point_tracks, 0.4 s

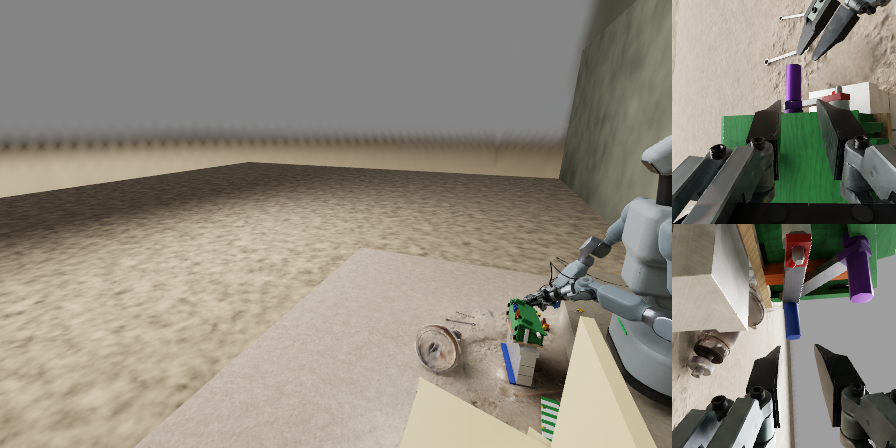R 1025 462 1909, -92 13 -36, -3 -96 -27, 23. L 1044 416 1807, -42 41 81, 67 74 -2, 23. Camera 1219, 0 -96 -28
0: (532.5, 301.3, 1.952)
1: (516.9, 309.2, 1.914)
2: (517.8, 302.3, 1.903)
10: (552.2, 296.6, 1.710)
11: (534.0, 304.8, 1.807)
12: (528.4, 298.7, 1.808)

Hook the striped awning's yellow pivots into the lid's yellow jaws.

0: (532.8, 301.6, 1.950)
1: (517.3, 309.6, 1.912)
2: (518.2, 302.6, 1.900)
10: (552.2, 296.1, 1.710)
11: (534.0, 304.3, 1.807)
12: (528.3, 298.1, 1.808)
